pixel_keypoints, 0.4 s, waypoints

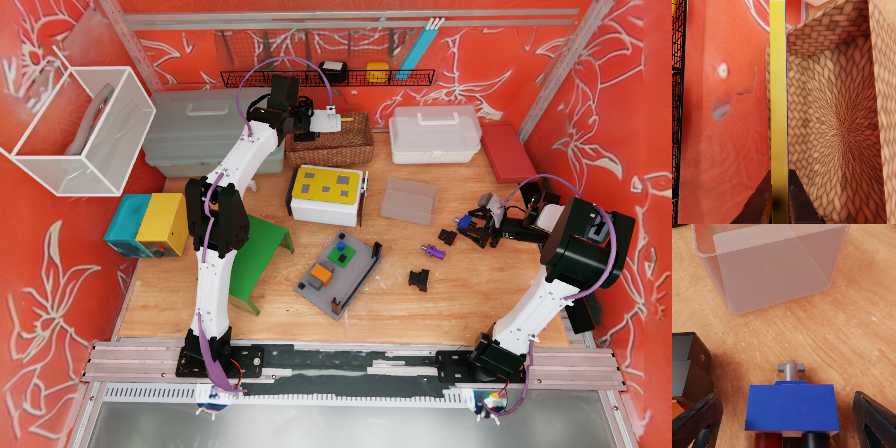R 371 -4 942, -72 -14 68, 55 -71 44, 69. L -44 -285 926, 47 -26 84, 5 96 27, 7. Camera 845, -2 -51 -86

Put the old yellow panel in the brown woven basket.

R686472388628483402645448410 L464357576487361567486351570
